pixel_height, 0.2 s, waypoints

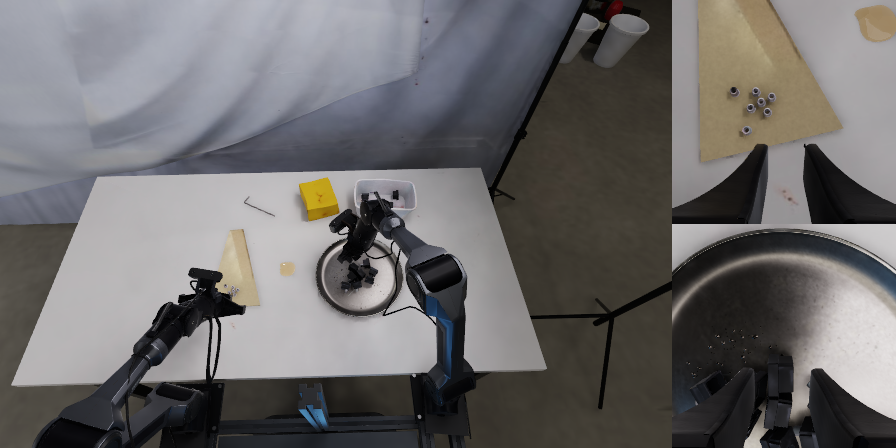R 48 954 493, -20 98 -3, 67 16 72, 32. L -296 908 343, 11 85 52, 98 -1 -19, 20. Camera 1026, 0 85 53, 100 0 0

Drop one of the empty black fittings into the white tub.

R353257062500500500499 L224298119500500500501
